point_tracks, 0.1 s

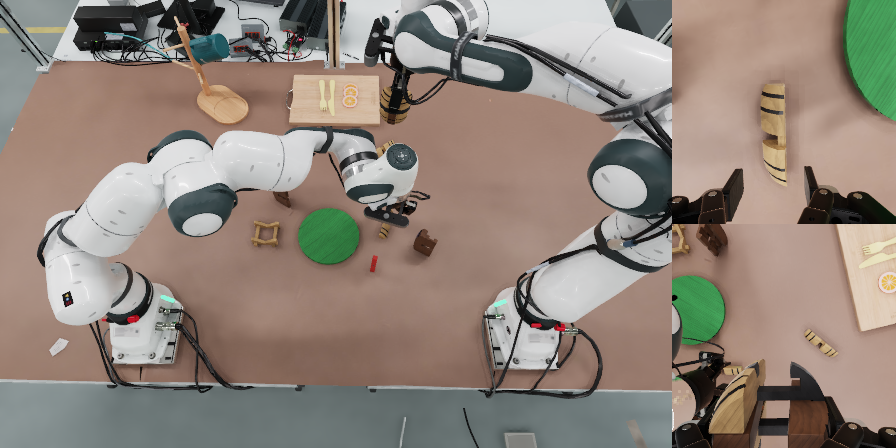R 151 -318 999, -7 42 91, 25 -87 42, 83. L 167 -42 1211, 6 31 95, -95 -29 15, 55. Camera 1123, -1 -44 -90
0: (406.0, 61.5, 0.891)
1: (391.4, 114.2, 0.978)
2: (399.0, 84.3, 1.021)
10: (393.5, 195.9, 1.097)
11: (378.7, 207.1, 1.216)
12: (402.0, 213.9, 1.205)

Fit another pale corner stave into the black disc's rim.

0: (406.0, 61.3, 0.891)
1: (392.8, 108.2, 0.986)
2: (397.5, 89.7, 1.013)
10: (393.5, 196.9, 1.103)
11: (378.7, 208.0, 1.223)
12: (402.0, 214.8, 1.212)
